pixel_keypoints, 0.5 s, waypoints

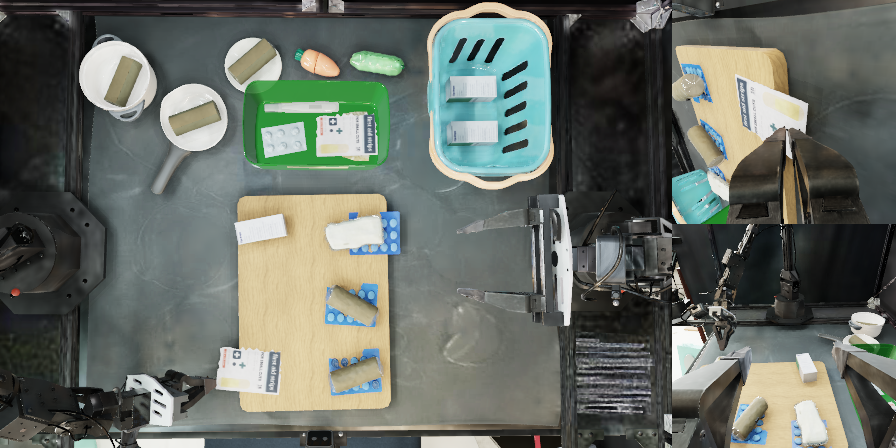R 153 44 578, -100 3 -2, -3 -100 3, 63. L -206 259 804, 70 7 71, -71 0 70, 0. Camera 868, 2 -4 -100

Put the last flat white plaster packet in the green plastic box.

R731551500631608500629503500 L301750502370727502377731502
